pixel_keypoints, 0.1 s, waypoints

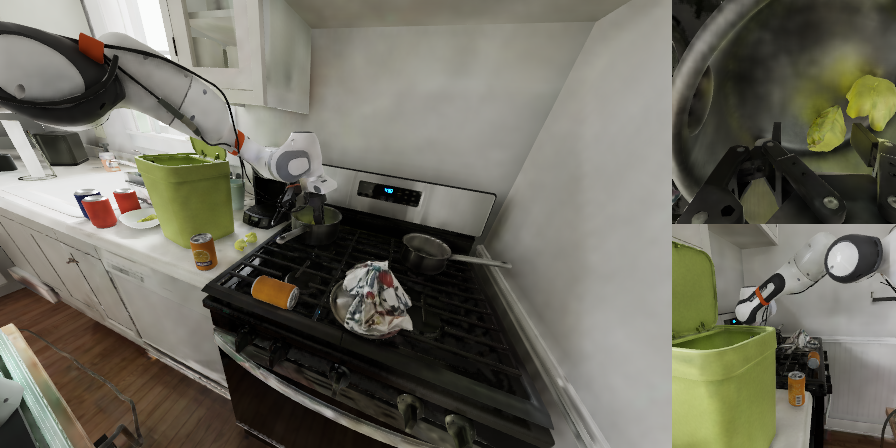R -53 17 776, 13 84 52, -2 -52 85, 67. Camera 438, 10 -89 -44

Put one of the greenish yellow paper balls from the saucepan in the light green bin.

R484471521488519532489503515
